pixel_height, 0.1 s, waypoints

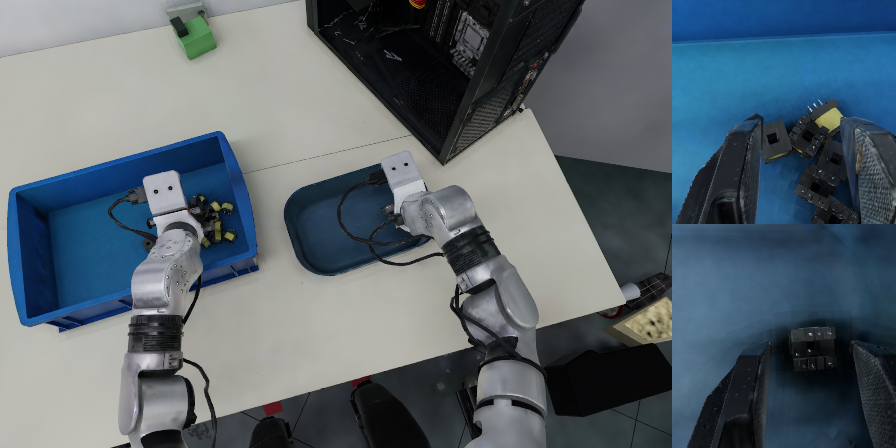R 117 739 321, -5 90 44, 94 -10 32, 32. L -249 698 309, -21 63 75, 96 0 27, 32. Camera 761, 0 93 37, 100 0 0

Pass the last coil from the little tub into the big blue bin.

R402207020502499499501 L185205063500501499501
